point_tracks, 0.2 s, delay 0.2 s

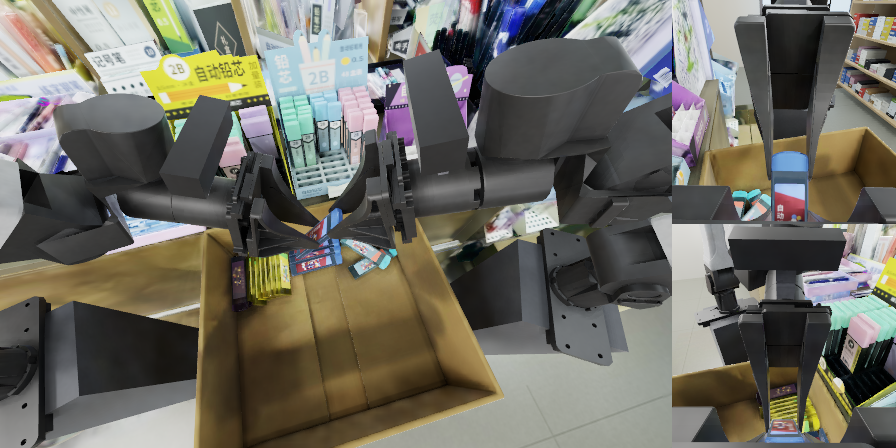R 3 -1 302, -95 13 30, 3 -87 50, 28. L -34 13 330, 97 13 18, -2 86 -51, 27. Camera 519, 0 -48 -88
0: (442.7, 208.7, 0.266)
1: (337.6, 240.8, 0.290)
2: (338.7, 207.4, 0.314)
10: (216.5, 221.2, 0.308)
11: (309.8, 249.2, 0.318)
12: (312.4, 218.6, 0.342)

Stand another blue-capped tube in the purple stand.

0: (442.7, 208.7, 0.266)
1: (337.7, 237.0, 0.293)
2: (338.6, 210.6, 0.311)
10: (215.3, 218.3, 0.303)
11: (309.5, 253.2, 0.308)
12: (313.2, 210.0, 0.341)
